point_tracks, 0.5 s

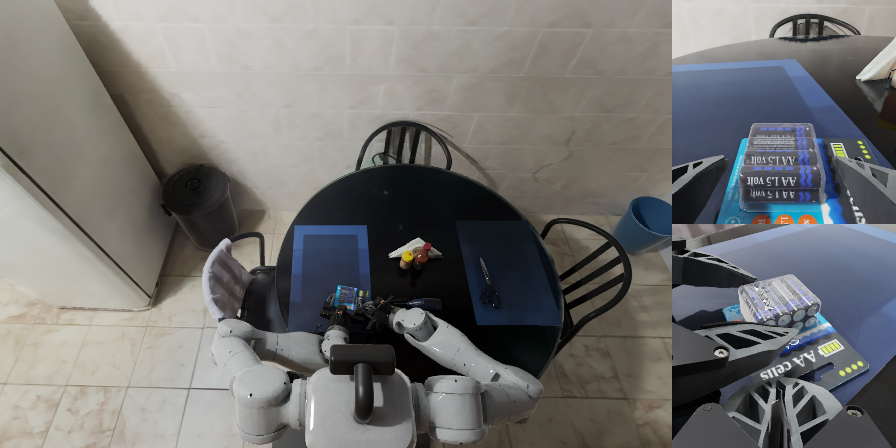R 103 303 1389, -62 -8 78, 63 -64 44, 0. L 34 269 1394, 18 -56 81, 98 16 -10, 73. Camera 1331, 0 -56 -83
0: (388.7, 316.9, 1.295)
1: (362.9, 309.9, 1.384)
2: (366.2, 305.9, 1.393)
10: (339.8, 323.6, 1.297)
11: (358.1, 300.5, 1.389)
12: (332.8, 295.9, 1.399)

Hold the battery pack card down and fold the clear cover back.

0: (388.6, 317.5, 1.298)
1: (362.9, 310.7, 1.387)
2: (366.2, 306.6, 1.396)
10: (340.1, 323.3, 1.298)
11: (355.0, 299.6, 1.392)
12: (336.3, 296.2, 1.399)
